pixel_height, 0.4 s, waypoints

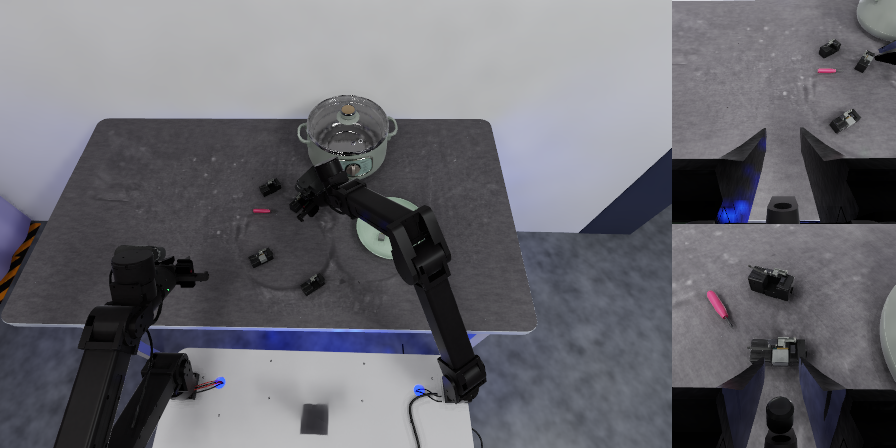R -89 876 612, -55 71 43, 61 -1 79, 31. L -342 738 352, 1 64 77, 100 0 -1, 32. Camera 926, 0 86 52, 100 1 0

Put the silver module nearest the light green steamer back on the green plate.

R306199045499500500501 L180261187500500500501
